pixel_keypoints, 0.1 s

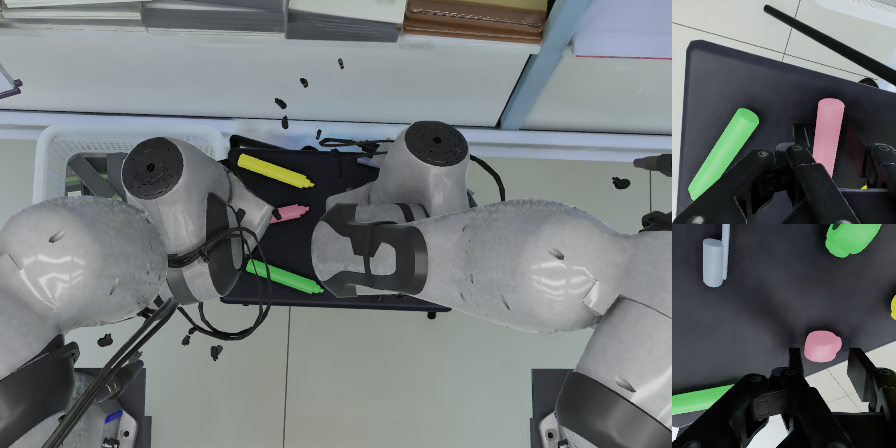R 42 78 1393, -19 48 86, 82 56 -14, 40. L -120 -4 1410, 21 15 97, -21 -96 20, 36. Camera 1145, -1 -19 -98

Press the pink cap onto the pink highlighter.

R552520501516561502550597502 L388472504410466503417521504
